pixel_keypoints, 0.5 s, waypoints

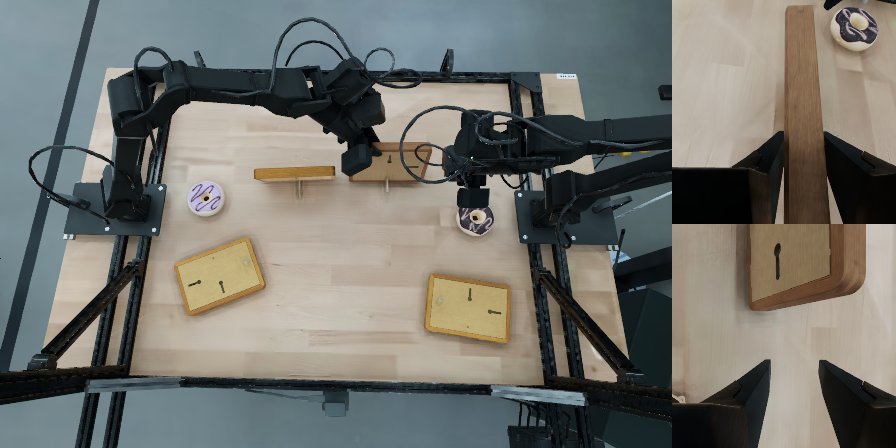R 251 -133 858, -30 -11 95, 2 -99 -11, 30. L 86 -160 858, 68 34 65, 0 88 -47, 22. Camera 884, -1 -30 -95

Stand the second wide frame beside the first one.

R665402475623441471623402483 L502382476541413497541400480
